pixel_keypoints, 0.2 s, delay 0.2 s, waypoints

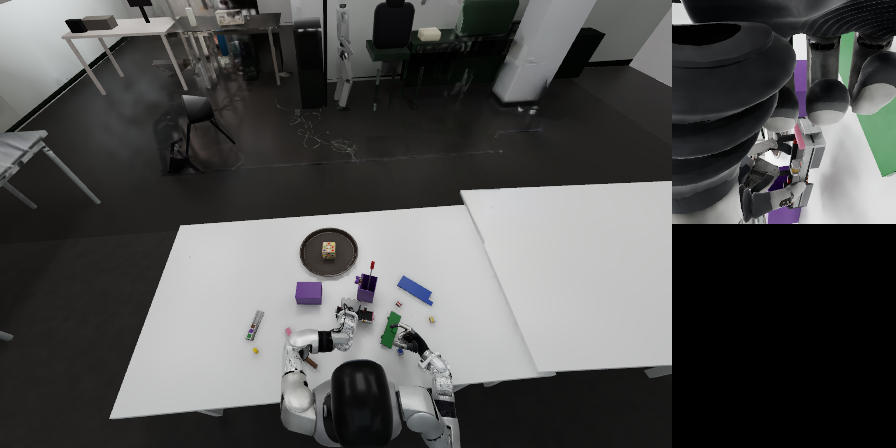R 196 381 921, -100 -8 -1, -4 58 -82, 51, tips -10 -70 134, -11 -135 132, 4 -79 86, 19 -84 84, 33 -87 74. L 70 344 1033, 5 65 76, 19 -75 63, 39, tips -13 72 136, -15 124 135, -1 79 85, 14 83 83, 28 83 77. Camera 1062, -2 -64 -77

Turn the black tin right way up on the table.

R592671500556652504559684495t500499500i500500500m500500500r500500500 L518613510518628500517636525t500500500i500500500
